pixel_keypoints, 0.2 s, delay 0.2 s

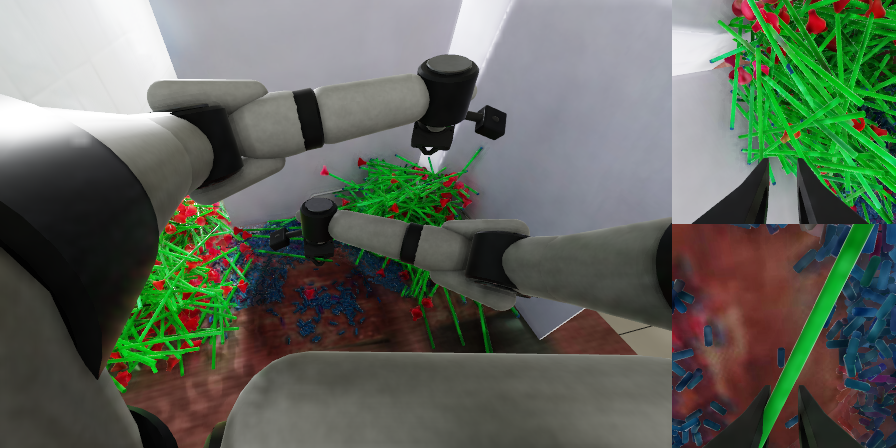R -43 91 689, -2 70 72, -11 -71 69, 15. L 188 -155 551, 20 28 94, -23 94 -23, 16. Base. Camera 594, 0 -70 -72

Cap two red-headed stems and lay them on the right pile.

R482506504484565499483545506 L601326500591400499593373501
